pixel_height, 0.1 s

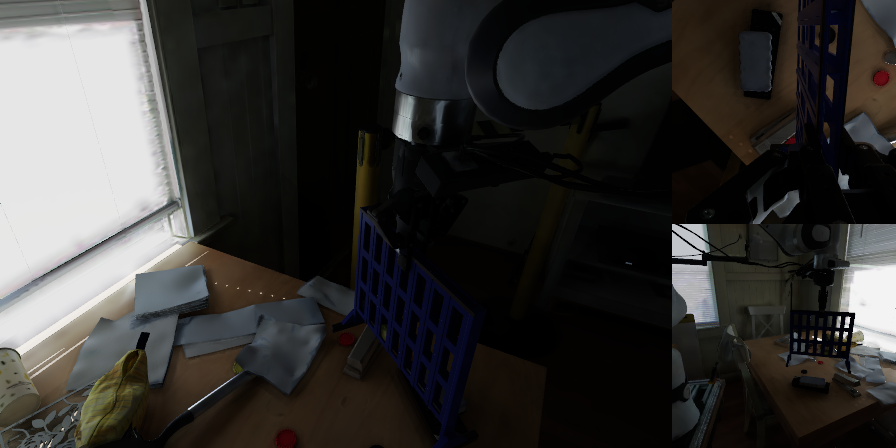R 104 329 452, -1 100 -1, -91 -2 -42, 18. Camera 643, 1 52 85, 100 -2 0

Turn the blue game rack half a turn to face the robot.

R407254318501441499482
